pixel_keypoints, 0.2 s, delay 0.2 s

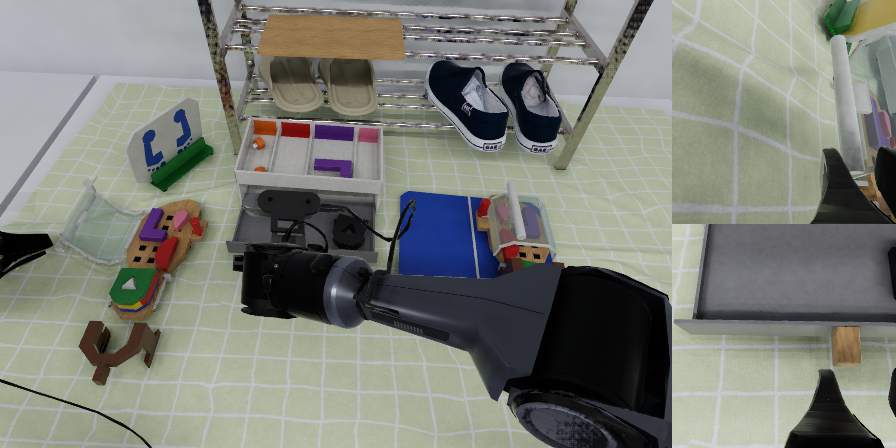R -56 53 623, 0 4 100, 100 6 -1, 32. L -444 33 644, 54 -23 81, 69 -43 -58, 24. Camera 579, 2 -64 -77

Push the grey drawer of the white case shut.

R452562500445554500478557500 L118570493205521493198536490
